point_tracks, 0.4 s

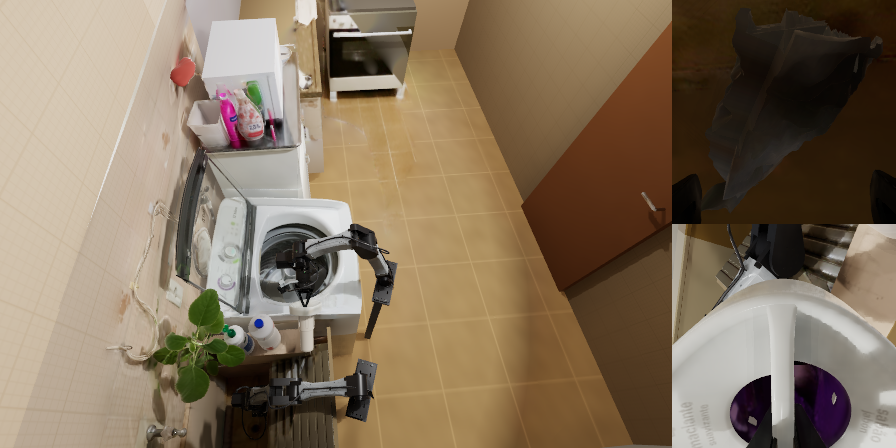R -124 312 1331, 4 100 0, -36 1 93, 7. L -353 861 1641, 0 52 85, -4 -85 52, 83. Camera 1939, 0 -52 -85
0: (303.0, 273.0, 1.330)
1: (305.3, 304.2, 1.318)
2: (303.4, 302.8, 1.343)
10: (258.1, 399.9, 1.538)
11: (263.8, 390.0, 1.668)
12: (262.2, 414.0, 1.614)

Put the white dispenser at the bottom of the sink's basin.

0: (303.0, 273.0, 1.330)
1: (305.0, 304.0, 1.322)
2: (303.6, 303.0, 1.340)
10: (253.7, 399.1, 1.514)
11: (259.3, 388.4, 1.645)
12: (257.2, 414.3, 1.588)
